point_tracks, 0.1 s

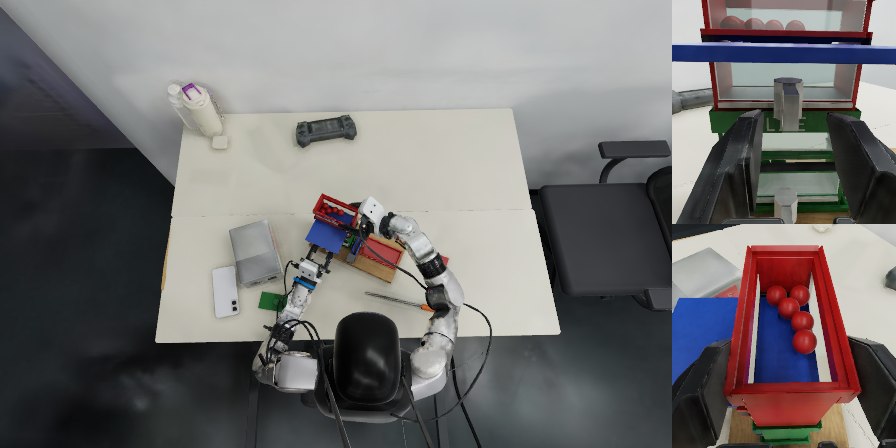R 31 -20 969, -82 -23 53, 43 -85 31, 58. L -26 56 1018, 43 -89 15, 90 41 -17, 33. Camera 1104, -1 -34 -94
0: (387.3, 226.8, 0.906)
1: (341.2, 228.9, 0.957)
2: (353.5, 204.6, 0.981)
10: (307.9, 282.6, 0.999)
11: (335.2, 247.8, 1.013)
12: (318.4, 240.0, 1.022)

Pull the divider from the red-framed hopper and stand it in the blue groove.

0: (387.3, 227.0, 0.907)
1: (344.7, 223.2, 0.966)
2: (350.6, 211.6, 0.978)
10: (306.8, 284.8, 0.995)
11: (333.9, 249.5, 1.008)
12: (316.8, 241.7, 1.017)
